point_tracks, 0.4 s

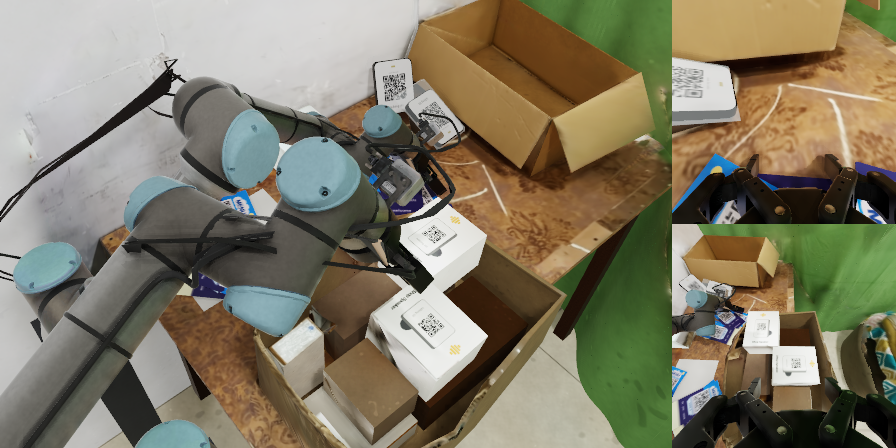R 84 52 865, 34 33 88, 65 59 -48, 88. L 247 -110 1563, 50 36 79, 41 70 -58, 88. Camera 1126, 0 -65 -76
0: (371.1, 233.9, 0.760)
1: (370.2, 238.3, 0.891)
2: (423.8, 285.7, 0.839)
10: (414.8, 159.3, 1.469)
11: (444.6, 194.7, 1.532)
12: (423.2, 166.7, 1.595)

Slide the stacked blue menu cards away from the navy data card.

10: (412.7, 159.7, 1.468)
11: (442.6, 194.1, 1.533)
12: (419.6, 167.0, 1.594)
